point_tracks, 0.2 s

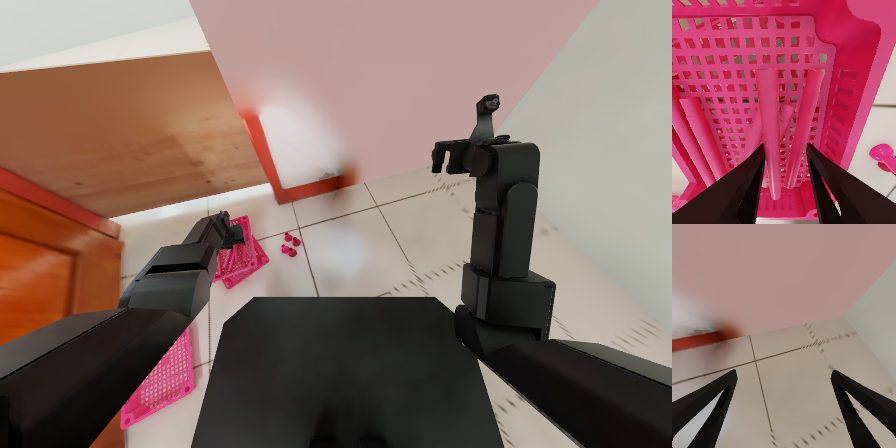R 297 -178 466, 9 -44 89, 99 -5 -12, 99. L -399 84 765, 0 50 87, 93 -31 18, 43. Base. Camera 770, 0 -50 -87
0: (486.1, 158.8, 0.359)
1: (430.6, 154.6, 0.473)
2: (482.1, 149.9, 0.459)
10: (222.6, 230.8, 0.661)
11: (245.8, 242.1, 0.770)
12: (230.0, 247.2, 0.759)
base: (0.000, 0.000, 0.000)

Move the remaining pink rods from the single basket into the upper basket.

0: (486.0, 158.8, 0.359)
1: (430.5, 154.6, 0.474)
2: (482.1, 149.9, 0.459)
10: (222.4, 230.5, 0.655)
11: (246.1, 243.1, 0.762)
12: (229.9, 248.2, 0.750)
